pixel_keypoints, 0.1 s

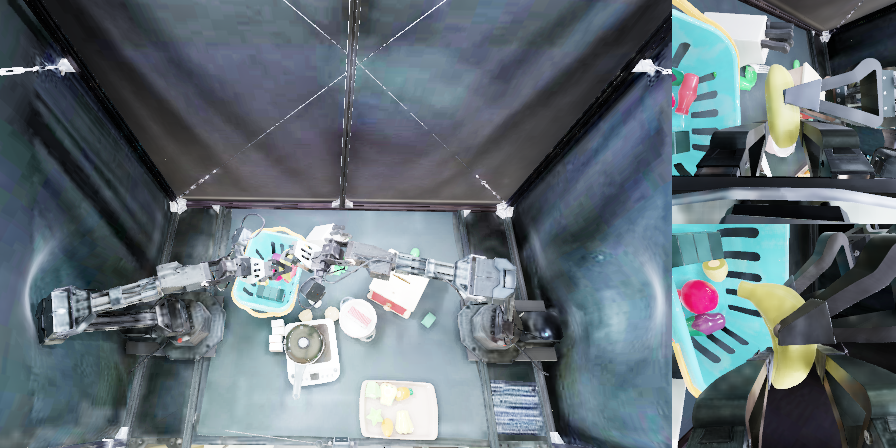R -130 98 1047, -78 13 61, -60 -44 -67, 27. L -138 125 1044, 78 -1 63, 62 -16 -77, 25. Camera 1233, 2 -44 -90

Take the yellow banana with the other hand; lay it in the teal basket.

R486548500456555491450551509 L409574500452568510448569491
